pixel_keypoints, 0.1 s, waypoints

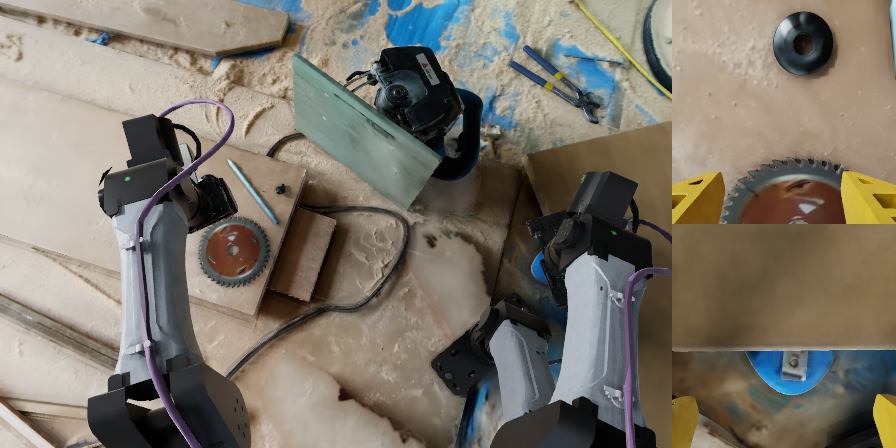R 369 61 716, 34 17 93, 24 94 -26, 87. L -216 -21 710, -4 6 100, 91 -42 6, 54. Camera 770, -1 -27 -96

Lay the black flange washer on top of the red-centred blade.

R732543499708508500733604499 L340445500384441498344455501
